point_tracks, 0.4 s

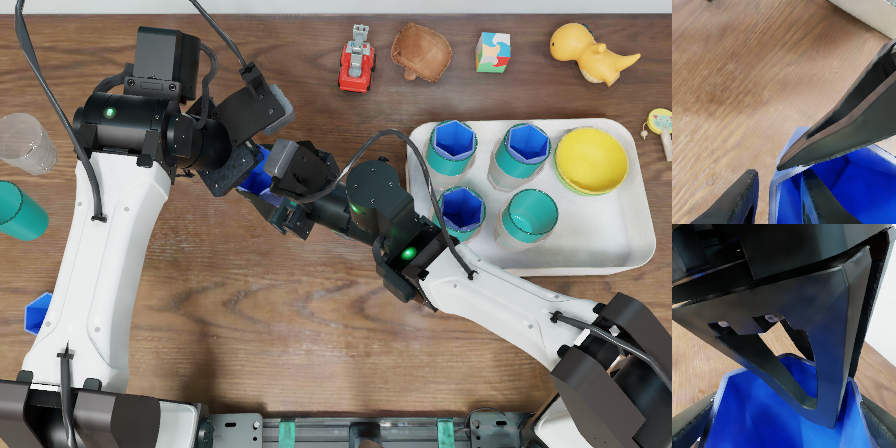R -100 -66 709, -88 -38 28, 44 -89 15, 60. L -109 -90 714, 36 -3 93, 58 79 -20, 22. Camera 906, 1 -32 -95
0: (340.9, 207.5, 0.675)
1: (242.5, 199.9, 0.703)
2: (271.5, 144.4, 0.716)
10: (193.8, 143.2, 0.602)
11: (259.2, 165.6, 0.710)
12: (241.0, 140.4, 0.718)

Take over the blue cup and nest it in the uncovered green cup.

0: (371.1, 212.1, 0.677)
1: (275.1, 197.5, 0.709)
2: (300.9, 150.6, 0.718)
10: (166.9, 138.9, 0.577)
11: (239.5, 161.5, 0.684)
12: (219.9, 135.8, 0.693)
